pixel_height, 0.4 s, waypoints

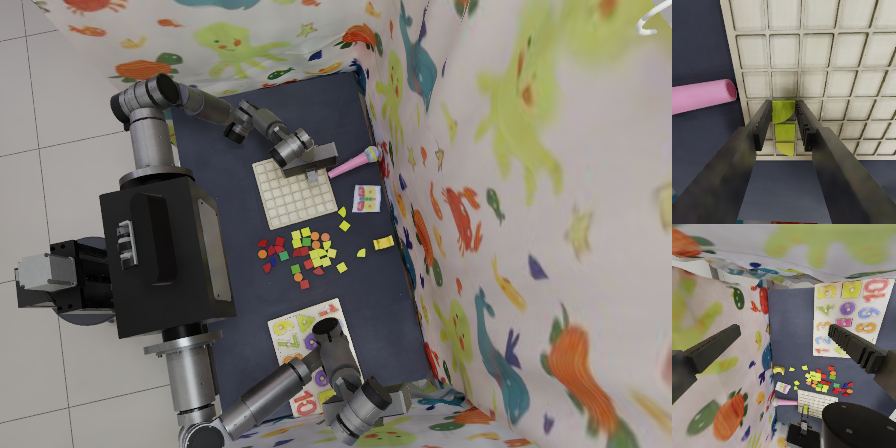R 100 1120 -173, 28 96 5, -94 28 -20, 92. L -76 1413 411, 0 100 0, -96 0 -27, 23. Camera 1439, 0 98 18, 100 0 0

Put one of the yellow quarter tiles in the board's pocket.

R381389319500500500500 L312175023500500500477
